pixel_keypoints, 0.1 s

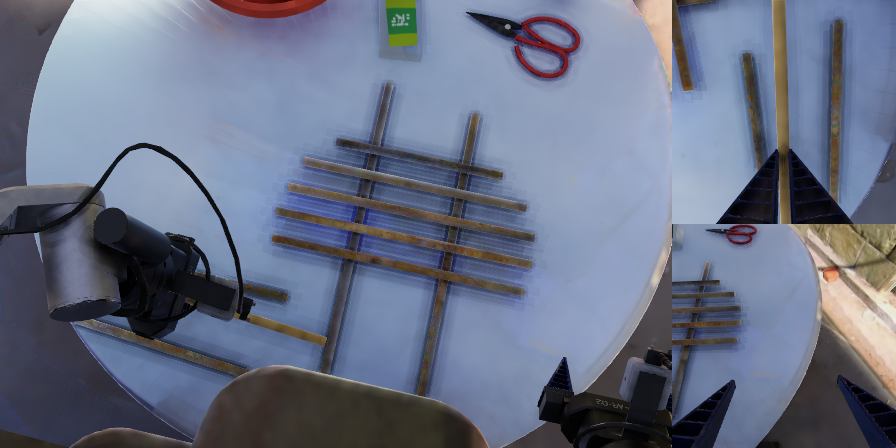R 316 173 998, 15 -53 84, 98 20 -4, 103. L -180 95 1086, 28 27 92, -30 94 -18, 11. Camera 1143, 0 -21 -98

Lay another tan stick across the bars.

R785838500717705500826739500 L343578496384619497389596495
